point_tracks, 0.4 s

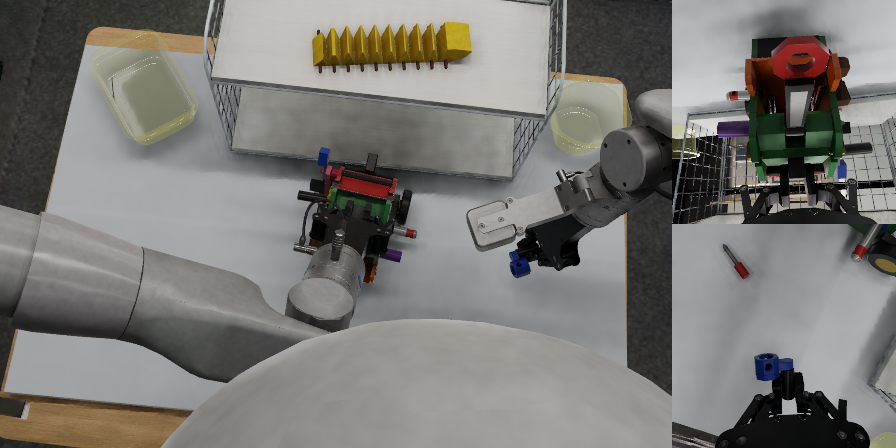R 237 30 977, -24 38 89, -33 -90 29, 12. L 25 -12 942, 18 -42 89, -97 -23 8, 14. Camera 1021, 0 -32 -95
0: (582.3, 209.1, 0.870)
1: (536.5, 260.2, 0.973)
2: (526.0, 236.7, 0.982)
10: (339.7, 261.1, 0.836)
11: (343.3, 210.4, 0.944)
12: (371.2, 216.8, 0.941)

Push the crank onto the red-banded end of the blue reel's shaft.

0: (531.1, 199.9, 0.890)
1: (485.3, 240.1, 0.997)
2: (483.3, 224.8, 1.003)
10: (339.8, 261.2, 0.836)
11: (348.9, 211.8, 0.943)
12: (365.5, 215.6, 0.941)
